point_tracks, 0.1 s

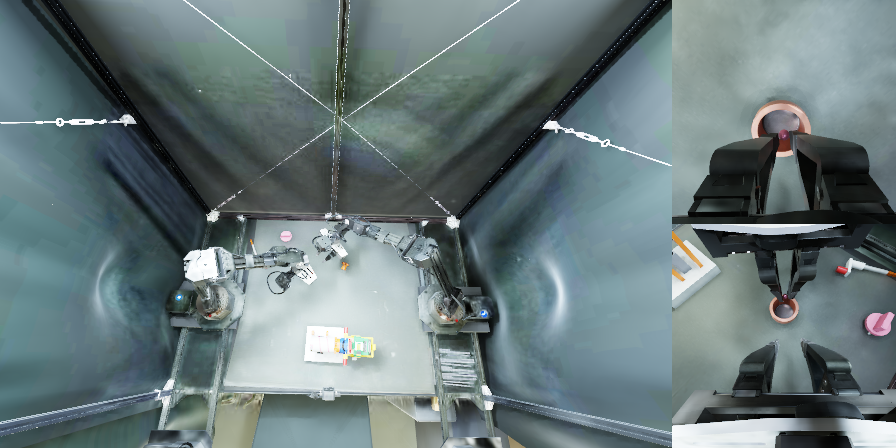R -60 142 1228, -57 70 43, -62 -71 32, 32. L -135 211 1213, -3 41 91, -68 -67 28, 8. Camera 1252, 3 -43 -90
0: (338.1, 237.9, 1.176)
1: (326.0, 260.9, 1.220)
2: (318.8, 252.0, 1.237)
10: (302.6, 264.9, 1.104)
11: (302.7, 270.3, 1.217)
12: (307.0, 275.1, 1.209)

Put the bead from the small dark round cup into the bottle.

0: (338.1, 237.9, 1.176)
1: (326.0, 260.9, 1.220)
2: (318.7, 251.9, 1.237)
10: (299.5, 272.0, 1.067)
11: (301.8, 275.0, 1.183)
12: (304.7, 278.7, 1.178)
